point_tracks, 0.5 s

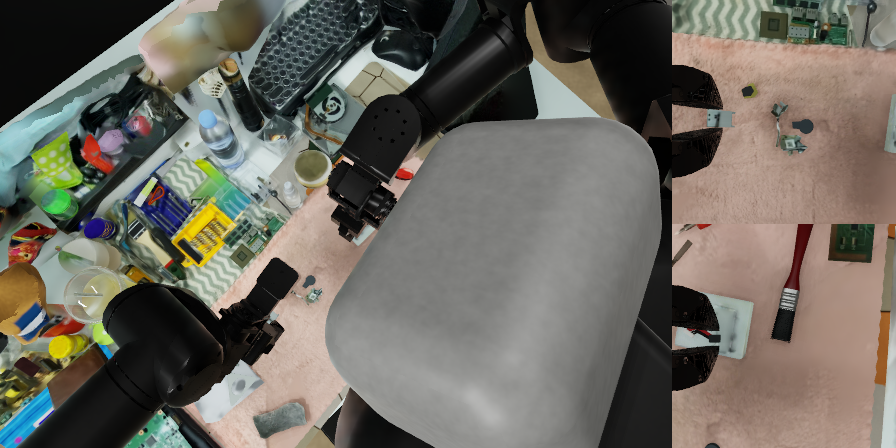R 37 6 872, 1 22 97, -58 80 -18, 15. L -124 176 804, 10 8 99, 80 59 -13, 18. Camera 886, 0 -22 -97
0: (357.1, 211.7, 0.755)
1: (359.8, 220.0, 0.875)
2: (349.9, 233.9, 0.869)
10: (248.6, 330.9, 0.685)
11: (276.1, 326.6, 0.802)
12: (260.1, 313.9, 0.807)

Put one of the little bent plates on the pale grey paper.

0: (307.1, 243.1, 0.722)
1: (319.8, 243.4, 0.843)
2: (302.4, 264.8, 0.834)
10: (189.3, 400.7, 0.665)
11: (222.3, 382.8, 0.783)
12: (213.7, 375.8, 0.785)
